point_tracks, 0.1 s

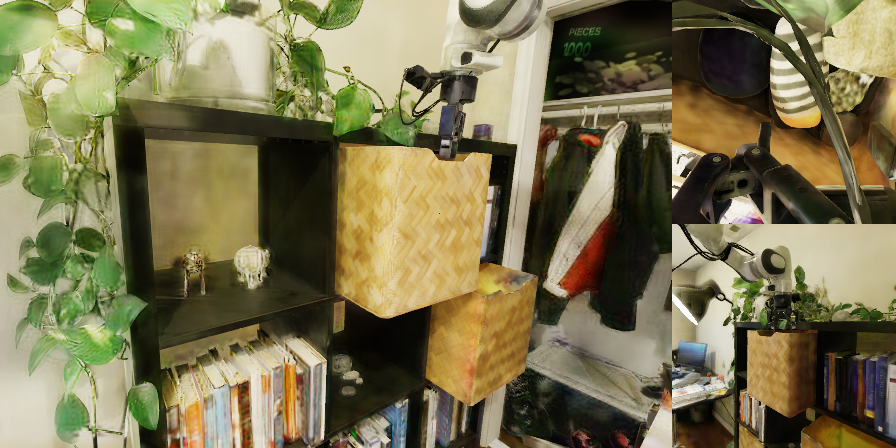R 248 -151 740, -8 97 24, 48 -17 86, 71. Camera 646, 3 -98 -18
0: (456.7, 99.1, 0.711)
1: (443.4, 156.1, 0.701)
2: (451.4, 156.1, 0.779)

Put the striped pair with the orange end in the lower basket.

0: (451.2, 116.8, 0.722)
1: (439.3, 172.9, 0.708)
2: (444.3, 171.9, 0.789)
